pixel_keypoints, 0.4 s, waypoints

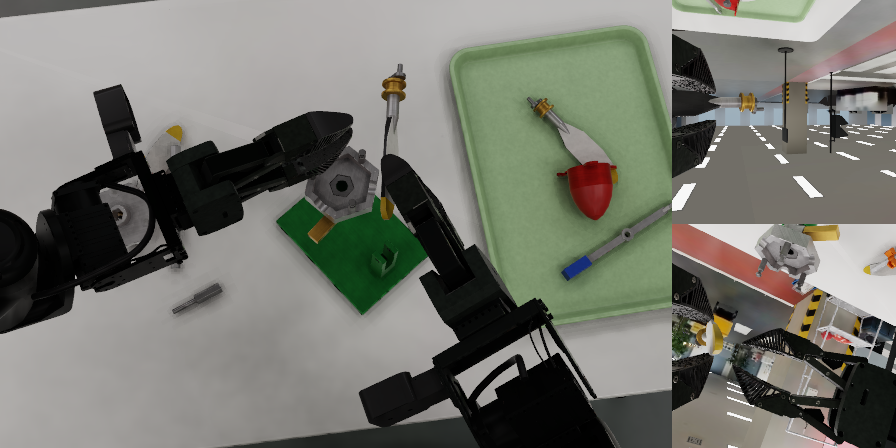R 58 -53 831, -40 -79 46, -38 -31 -87, 30. L 9 -87 840, 91 -40 14, 1 -31 -95, 26. Camera 1082, 0 -29 -96

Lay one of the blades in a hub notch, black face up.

R622573497568426490555403502 L432409516547314509546349514
